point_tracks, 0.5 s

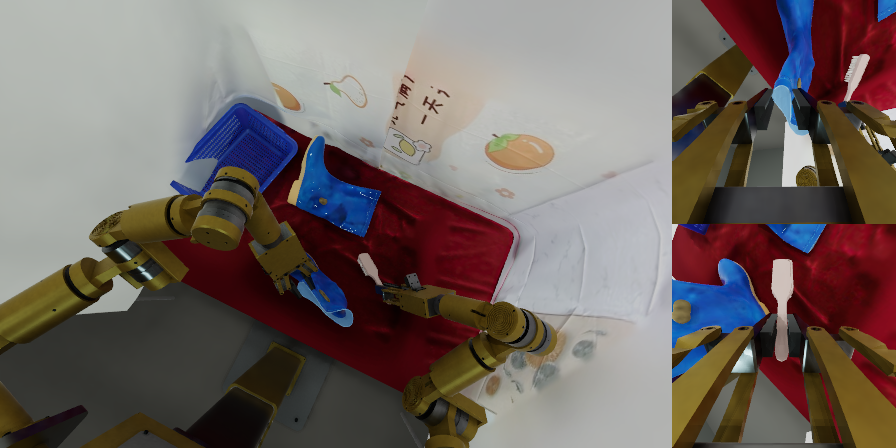R 129 172 890, -40 3 92, 91 -14 40, 12. L -77 153 790, 19 56 81, 83 -53 18, 25. Camera 1082, 1 -21 -98
0: (411.1, 295.9, 0.780)
1: (378.8, 289.7, 0.884)
2: (389.1, 287.1, 0.897)
10: (288.6, 265.1, 0.693)
11: (311.7, 283.1, 0.794)
12: (295.7, 293.6, 0.786)

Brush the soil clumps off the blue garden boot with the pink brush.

0: (408.8, 292.7, 0.757)
1: (369.4, 298.3, 0.840)
2: (374.1, 294.7, 0.853)
10: (288.5, 264.4, 0.693)
11: (307.3, 285.3, 0.791)
12: (300.2, 290.0, 0.788)
